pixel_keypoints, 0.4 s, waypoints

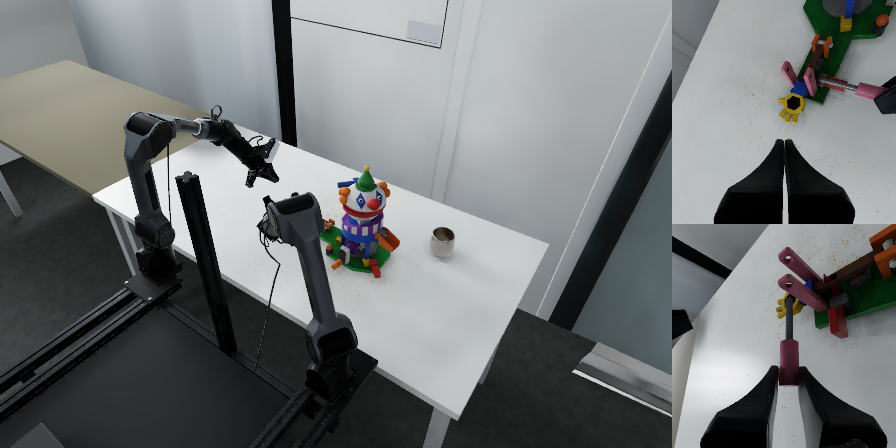R -159 -16 1375, 3 -10 99, 51 86 7, 15. L -195 -144 1422, 59 54 60, -24 83 -51, 0. Camera 948, 1 -77 -63

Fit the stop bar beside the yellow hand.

R446496508450486508453494507 L412396500438437500440430500
